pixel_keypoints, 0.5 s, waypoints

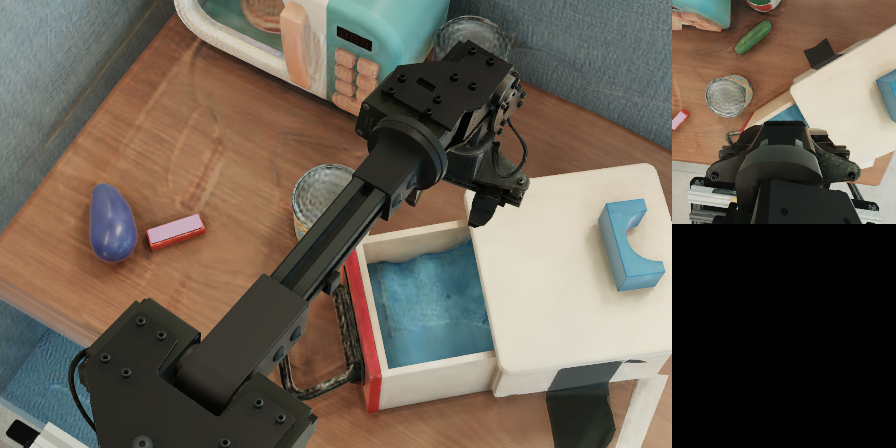R 80 -20 783, -2 43 90, 93 35 -15, 38. Camera 853, 0 -43 -90

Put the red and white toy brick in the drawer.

R393340596385414591430502577
